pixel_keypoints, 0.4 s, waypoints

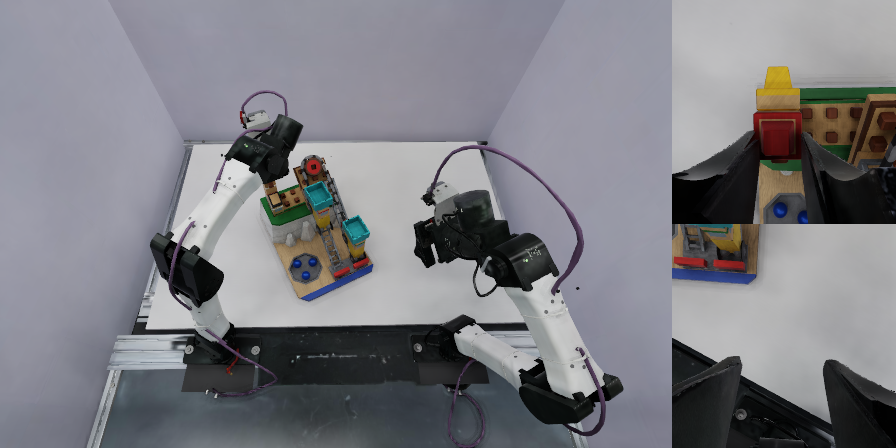R 213 45 759, -35 -16 92, 87 -42 26, 56. L -182 -136 875, -35 -23 91, 89 -38 24, 30. Camera 950, 1 -51 -86

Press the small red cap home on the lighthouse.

R631549500 L438430519438428519425434522
